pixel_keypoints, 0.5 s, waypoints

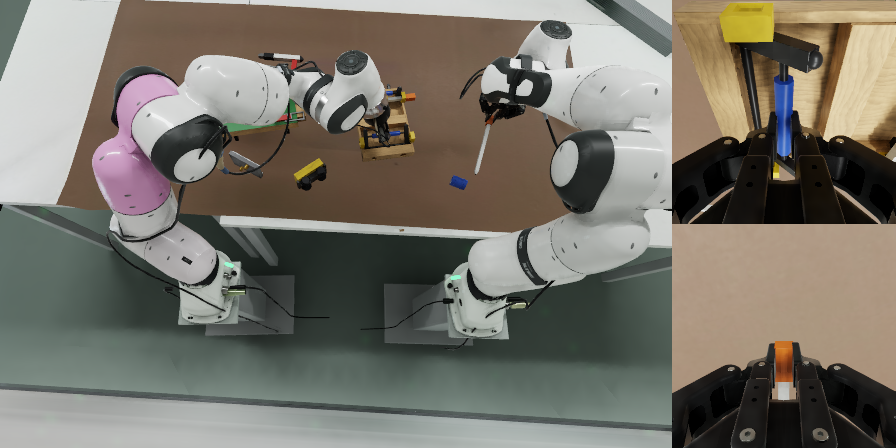R 474 -323 1143, -3 29 96, 95 32 -7, 16. L 149 -270 1113, 33 23 92, -14 -95 29, 13. Camera 1042, 1 -30 -95

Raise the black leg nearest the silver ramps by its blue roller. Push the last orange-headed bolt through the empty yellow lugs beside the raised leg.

R669314492649347494654353492 L541338484550365484552373487
